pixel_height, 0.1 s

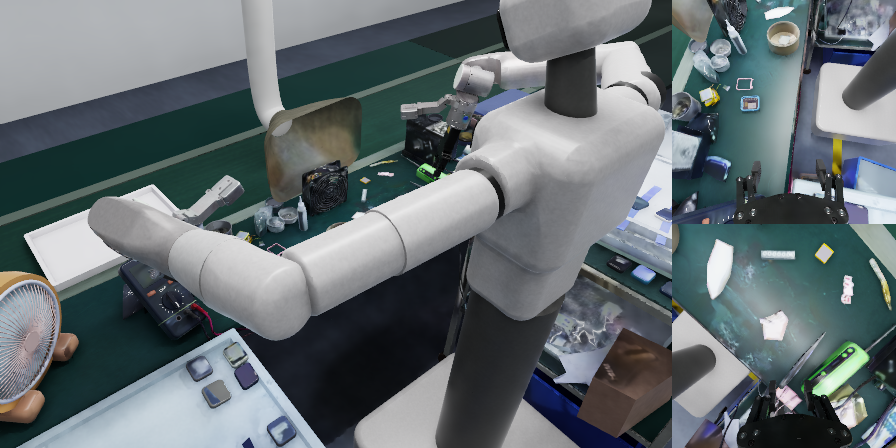R 276 743 1162, -23 97 2, 10 0 99, 35. L -203 695 711, 40 79 47, 75 1 -66, 69. Camera 847, 0 63 78, 100 0 0

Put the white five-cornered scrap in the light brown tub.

R421179075501489485494 L230273152500499499501
